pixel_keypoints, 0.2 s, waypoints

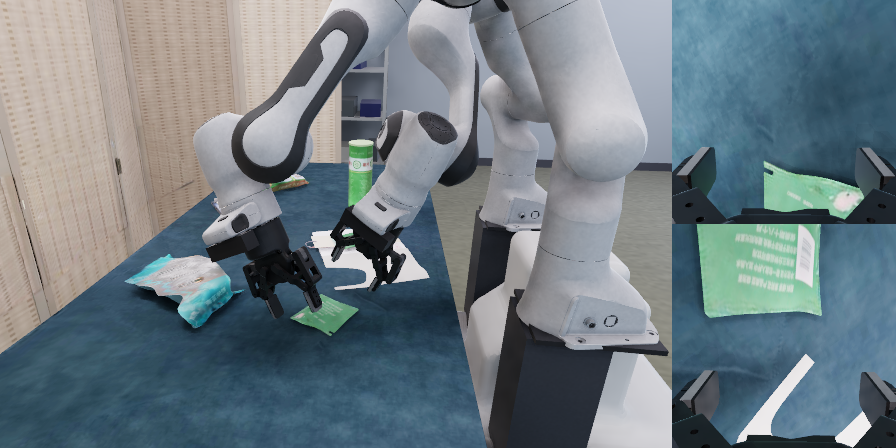R 34 93 878, -37 74 55, -74 -60 30, 85. L -66 143 755, 39 91 12, -74 24 63, 85. Camera 469, 0 -93 -38

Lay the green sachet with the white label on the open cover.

R542508493536605490494550493 L431531500439633502484622498
